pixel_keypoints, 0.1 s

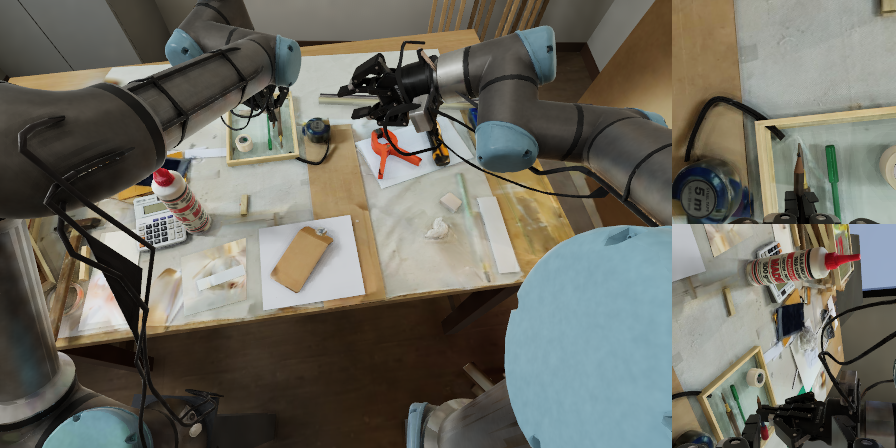R 27 -225 666, -82 1 58, -49 -53 -69, 50. L -156 -271 894, 19 48 86, -98 11 15, 6. Camera 766, -2 -46 -89

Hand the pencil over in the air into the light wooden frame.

R575298500524341503505295497 L409285586416340578423339583
